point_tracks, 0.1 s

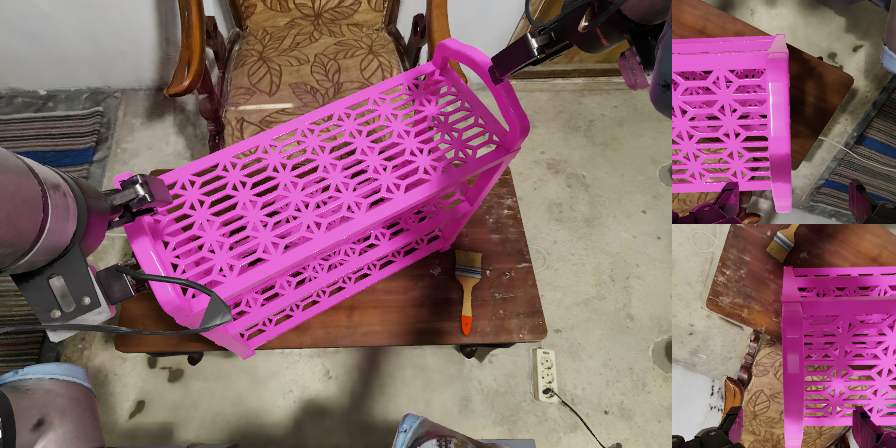R 245 -212 535, -19 3 98, -89 41 -19, 88. L -246 0 435, -20 3 98, -89 41 -19, 87. Camera 943, 0 -42 -91
0: (594.0, 16.3, 0.418)
1: (551.7, 51.6, 0.546)
2: (486.6, 78.2, 0.525)
10: (55.1, 218.8, 0.318)
11: (58.3, 244.4, 0.425)
12: (157.7, 204.0, 0.445)

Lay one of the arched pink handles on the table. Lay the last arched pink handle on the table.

0: (587.9, 12.5, 0.423)
1: (546.6, 48.0, 0.551)
2: (482.7, 75.1, 0.530)
10: (64.6, 221.2, 0.319)
11: (65.0, 246.7, 0.426)
12: (163.6, 205.4, 0.447)
